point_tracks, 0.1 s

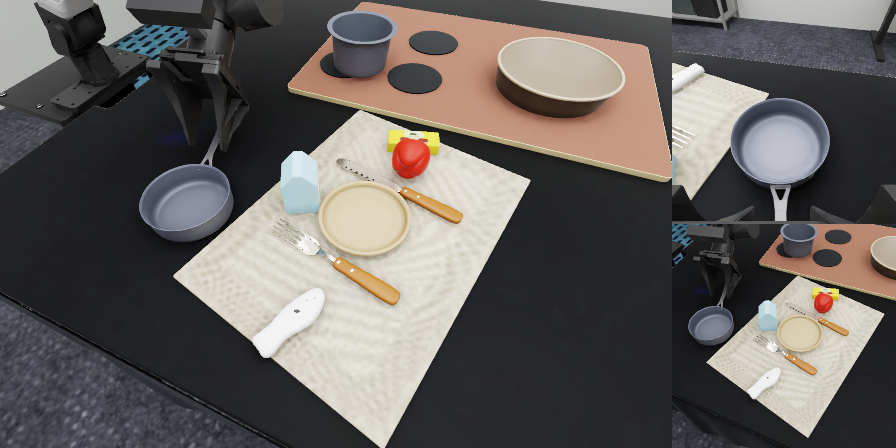R -188 -123 493, -17 98 -9, -98 -16 14, 47. Camera 374, -2 -58 -81
0: (225.0, 65.3, 0.504)
1: (230.1, 144.1, 0.489)
2: (188.2, 138.6, 0.498)

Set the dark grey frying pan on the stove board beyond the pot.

0: (226.5, 74.8, 0.511)
1: (234.2, 152.8, 0.496)
2: (192.4, 148.3, 0.505)
